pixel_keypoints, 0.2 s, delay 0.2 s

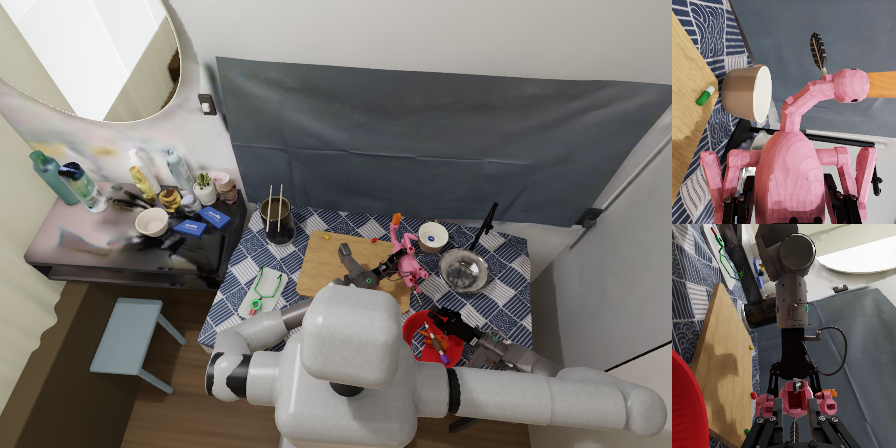R 277 251 1133, -81 -49 32, 15 -71 -69, 23. L 212 107 1248, 76 -39 52, 13 -69 -71, 62. Camera 1243, 0 -56 -83

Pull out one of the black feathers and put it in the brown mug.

R635658501595626500598617505 L540577500568544512566556489
